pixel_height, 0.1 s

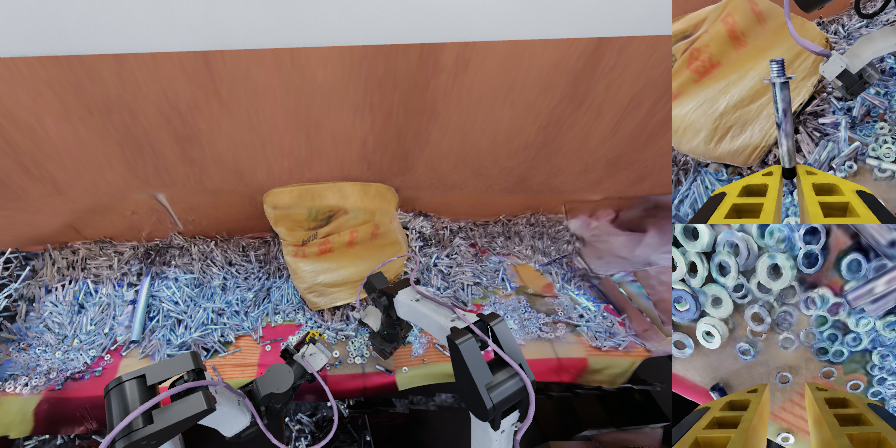R 142 849 351, 1 100 -7, 70 5 71, 21. L -38 766 346, 49 15 86, 75 43 -50, 7. Camera 1189, 1 73 69, 100 -1 0

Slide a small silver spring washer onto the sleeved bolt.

R387350334499499499501 L318337422500500500493
